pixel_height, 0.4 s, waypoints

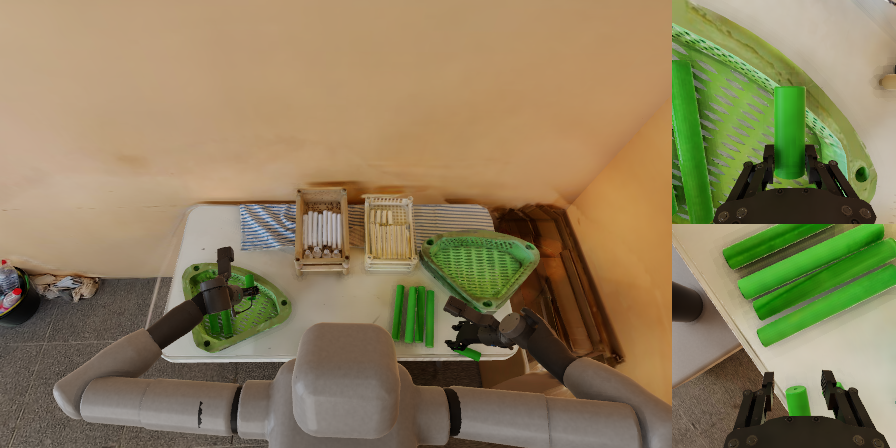R 356 1172 324, -35 91 22, 53 0 85, 44. L -253 1174 453, 13 92 38, 96 -22 20, 28. Camera 1259, 1 86 52, 100 -1 0

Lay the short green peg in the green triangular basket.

R473350066513483492501 L235293075499498509478
